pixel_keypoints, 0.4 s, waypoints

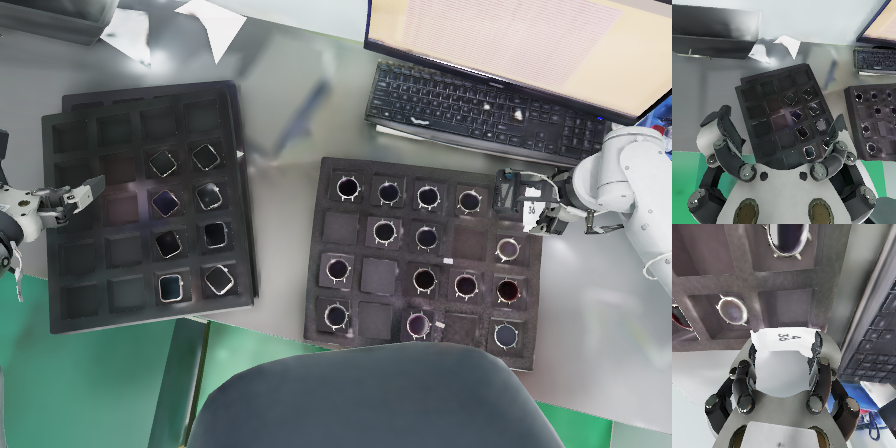R 353 -24 978, -18 20 96, 18 -96 23, 75. L -363 -69 718, 16 -64 76, 98 16 -8, 121. Camera 994, 0 -24 -97

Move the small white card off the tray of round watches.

R739455501697503506701458496
